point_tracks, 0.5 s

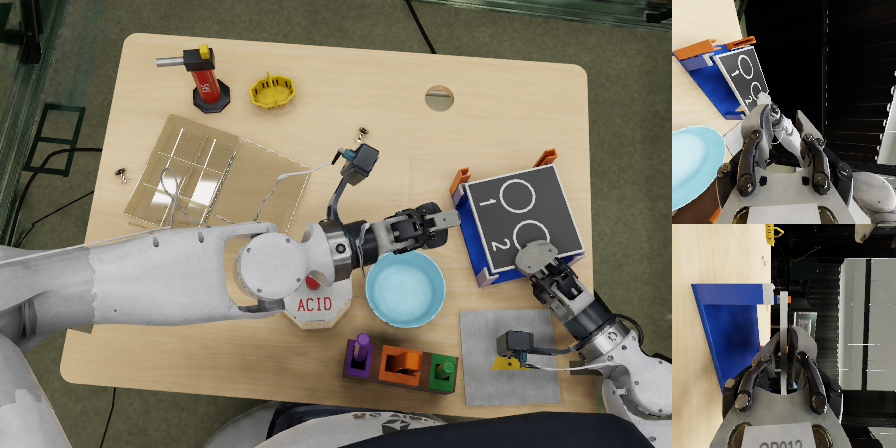R 274 39 980, -61 -76 23, 0 -29 -96, 7. L 144 -6 867, 93 -25 28, 24 -16 -96, 31. Camera 1030, 0 -29 -96
0: (582.2, 316.2, 0.952)
1: (522.2, 253.5, 0.993)
2: (527.2, 248.7, 0.967)
10: (362.5, 243.4, 0.834)
11: (456.4, 216.1, 0.843)
12: (440.3, 222.9, 0.892)

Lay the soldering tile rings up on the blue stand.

0: (579.4, 316.8, 0.964)
1: (520.7, 254.1, 1.001)
2: (524.4, 250.7, 0.982)
10: (362.5, 243.3, 0.834)
11: (456.4, 215.9, 0.843)
12: (440.1, 222.8, 0.892)
